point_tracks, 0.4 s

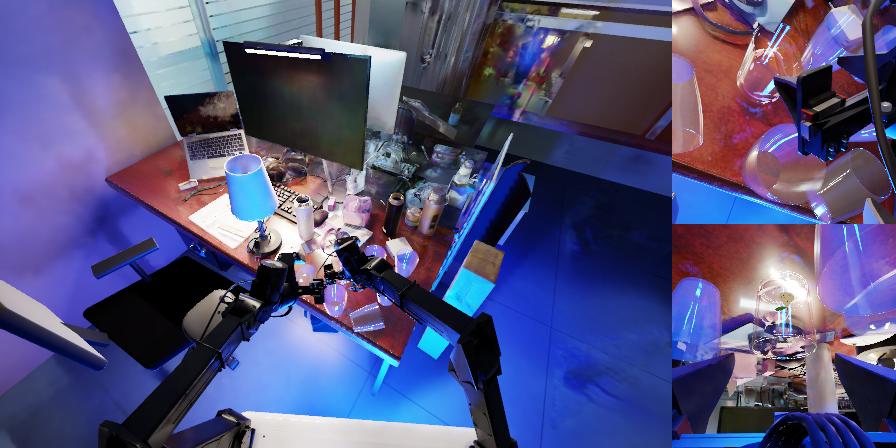R 35 140 866, -17 6 98, -97 18 -18, 88. L -71 172 748, 48 0 87, 87 -11 -48, 87. Camera 846, 0 -69 -73
0: (356.2, 272.5, 0.748)
1: (363.0, 264.6, 0.876)
2: (330.5, 271.6, 0.857)
10: (281.2, 296.6, 0.643)
11: (326.7, 286.6, 0.722)
12: (294.5, 286.5, 0.774)

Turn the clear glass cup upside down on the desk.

0: (353.2, 270.8, 0.751)
1: (361.2, 263.5, 0.878)
2: (328.6, 270.3, 0.860)
10: (283.5, 292.9, 0.641)
11: (329.3, 283.8, 0.719)
12: (297.2, 284.1, 0.772)
